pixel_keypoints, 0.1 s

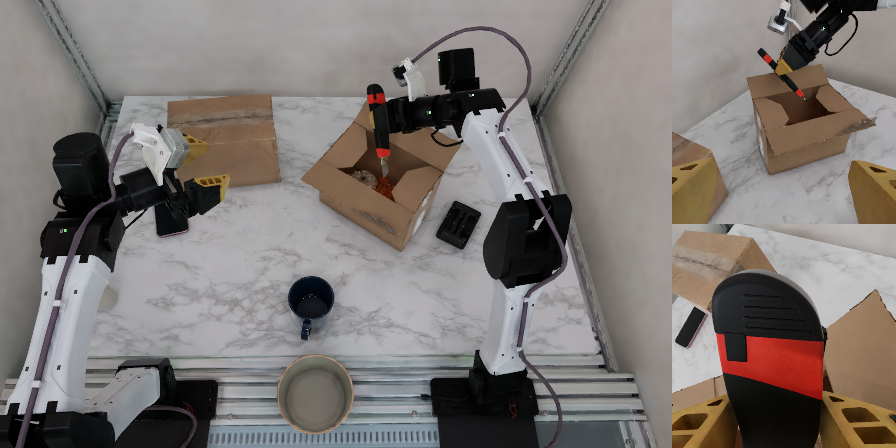R 89 -217 963, -75 -7 66, 64 -33 70, 39. L -193 -93 748, 81 -38 44, 56 73 -39, 67. Camera 973, 3 -49 -87

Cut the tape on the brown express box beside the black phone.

R603342506547346514551342486 L302452500390438501367385499
